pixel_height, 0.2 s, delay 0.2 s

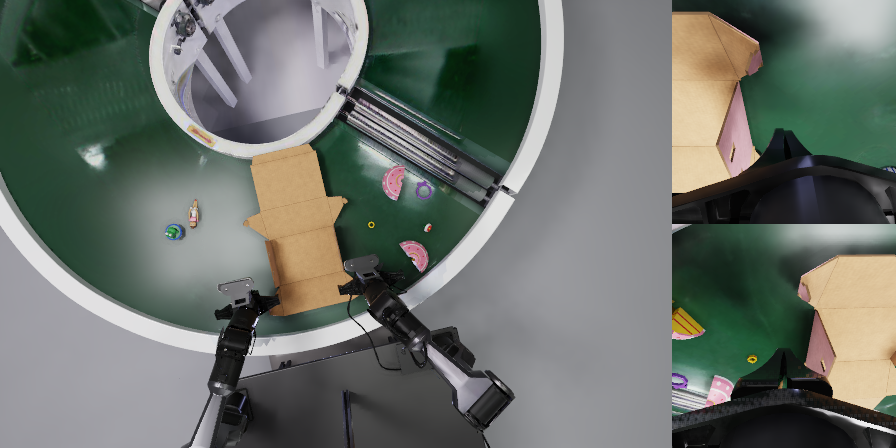R 82 1086 -75, -14 95 29, -97 -7 -24, 0. L -204 1089 -140, -8 92 39, -97 1 -23, 0. Camera 1189, 1 100 4, 100 -1 0

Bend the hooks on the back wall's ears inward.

R364246099500498502500 L246272098503501497500
